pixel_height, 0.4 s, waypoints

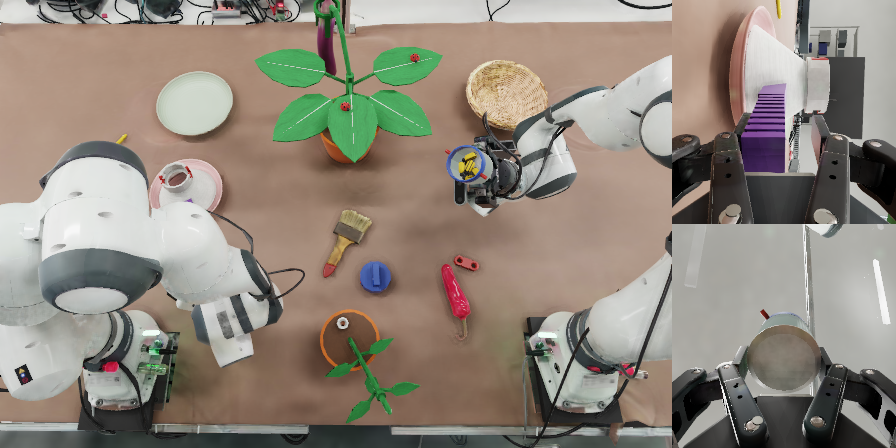R 250 676 361, -57 -78 -27, 0 33 -94, 65. L -357 977 348, -42 15 90, -6 -99 13, 45. Camera 1053, -1 94 35, 100 1 0

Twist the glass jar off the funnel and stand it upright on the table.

R476167376500500500460 L197229077500500500516
